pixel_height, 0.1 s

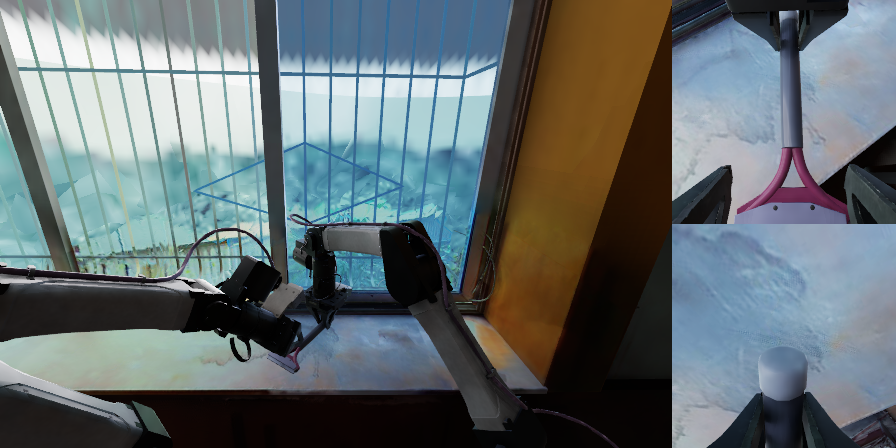R -22 471 600, 1 100 -2, 83 -2 -55, 17. L -98 417 492, 39 71 59, 83 0 -56, 58. Camera 552, 1 31 95, 100 -2 0

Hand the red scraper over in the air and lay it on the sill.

R322320093501500501483 L287335133499499500499
